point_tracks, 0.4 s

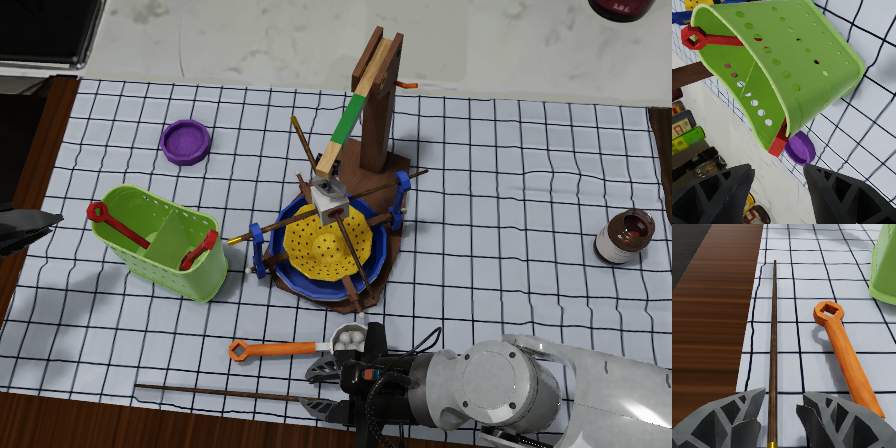R -27 202 743, -79 15 59, 12 -91 40, 25. L -329 1 691, 58 -21 79, -69 40 61, 29. Camera 806, 0 -42 -91
0: (397.9, 390.6, 0.672)
1: (311.1, 408.7, 0.734)
2: (316.2, 371.5, 0.752)
10: (-71.7, 251.0, 0.596)
11: (36.8, 233.4, 0.706)
12: (54.2, 216.2, 0.676)

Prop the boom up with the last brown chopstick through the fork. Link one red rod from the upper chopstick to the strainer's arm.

0: (392.6, 392.6, 0.674)
1: (308.1, 414.3, 0.735)
2: (311.7, 377.7, 0.753)
10: (-71.5, 251.0, 0.596)
11: (39.0, 236.2, 0.704)
12: (53.1, 214.0, 0.676)
